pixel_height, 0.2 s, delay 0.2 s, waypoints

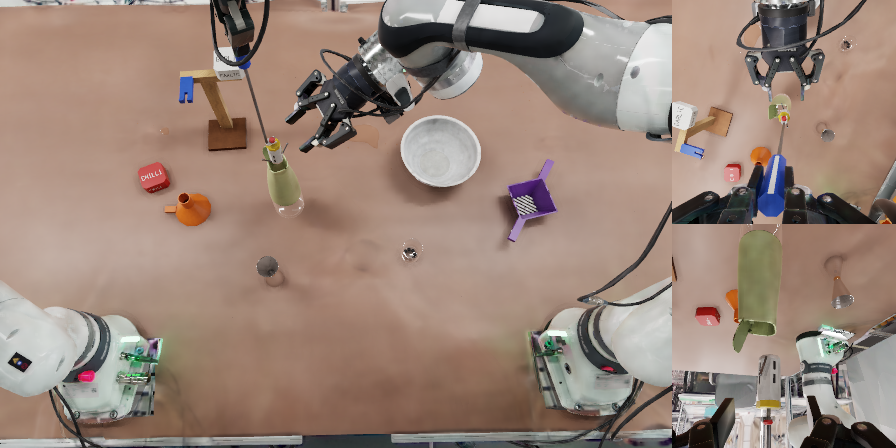R -74 713 426, -76 54 -37, 43 -1 -90, 60. L -130 462 414, 0 100 0, 40 0 -91, 18. Camera 1055, -1 94 33, 100 1 0

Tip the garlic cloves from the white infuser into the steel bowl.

R294139326499503495499 L237041593500500500482
